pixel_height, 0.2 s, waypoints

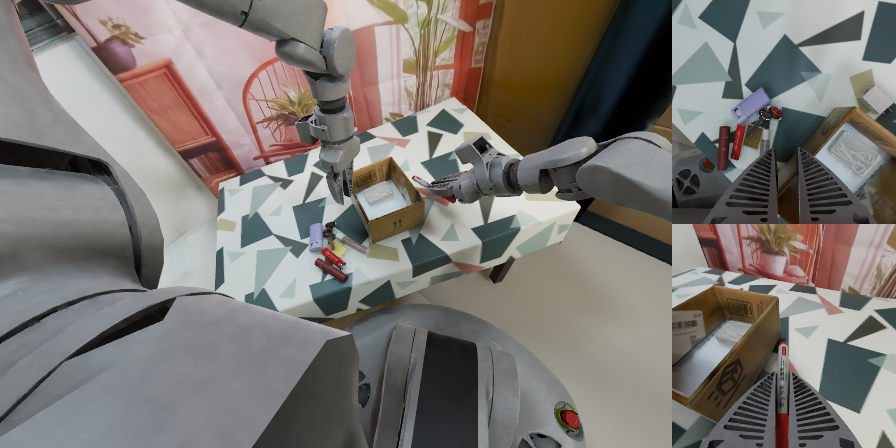R 148 579 536, -48 64 60, 79 0 62, 14. L -92 510 485, -10 99 -6, 53 10 84, 26. Base. Head 25 54. Camera 643, -17 78 61, 98 22 0

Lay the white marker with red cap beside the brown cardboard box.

R427191037499507499494 L344196133500500500501 B500500500 E500499
